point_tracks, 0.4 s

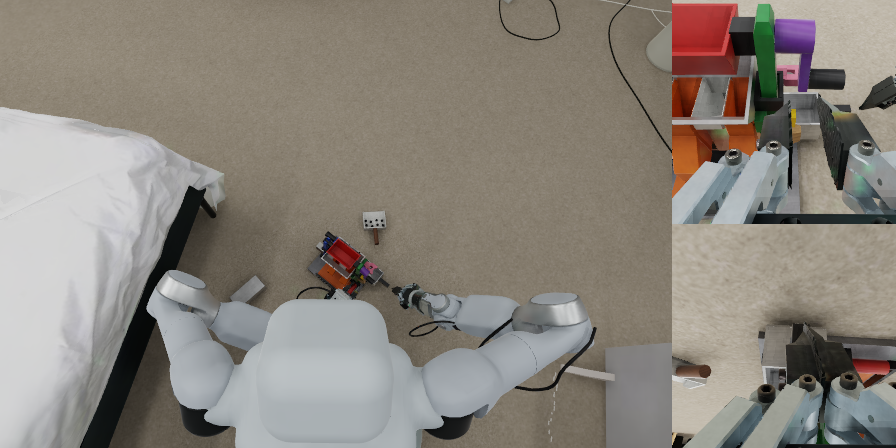R 204 233 1447, -44 -9 89, -62 75 -23, 0. L 61 203 1315, 57 -47 68, 76 60 -22, 18. Camera 1495, 0 -34 -94
0: (413.6, 297.6, 1.340)
1: (394.6, 286.8, 1.449)
2: (391.3, 291.2, 1.445)
10: (333.8, 308.9, 1.233)
11: (359.4, 290.2, 1.310)
12: (350.2, 282.6, 1.319)

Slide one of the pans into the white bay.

0: (413.1, 298.1, 1.347)
1: (394.3, 287.3, 1.456)
2: (391.0, 291.7, 1.451)
10: (333.7, 309.0, 1.233)
11: (359.4, 290.3, 1.311)
12: (350.2, 282.7, 1.319)
